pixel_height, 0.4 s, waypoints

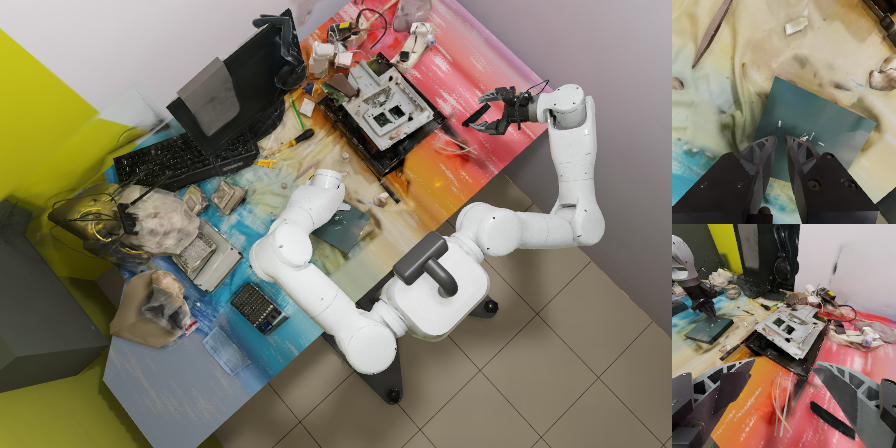R 421 1238 591, -76 60 23, 31 3 95, 79. L -37 1431 337, 0 100 0, 98 0 -19, 10. Camera 1494, -1 98 20, 100 1 0

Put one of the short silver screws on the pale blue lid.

L327209059500500501501
